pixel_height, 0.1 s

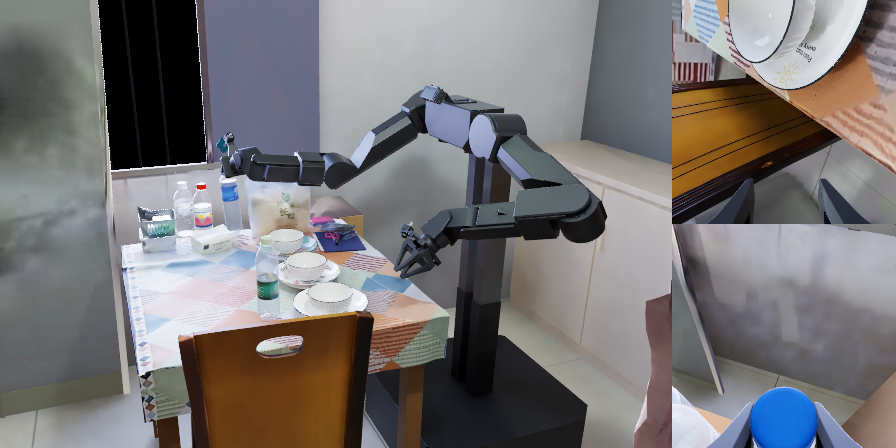R -368 561 2059, -53 47 71, 79 -4 61, 30. L 166 659 1460, -73 63 -28, 50 76 41, 33. Camera 796, 0 34 94, 100 0 0

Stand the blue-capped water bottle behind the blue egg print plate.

R225151303503499507470 L401270138500500500501
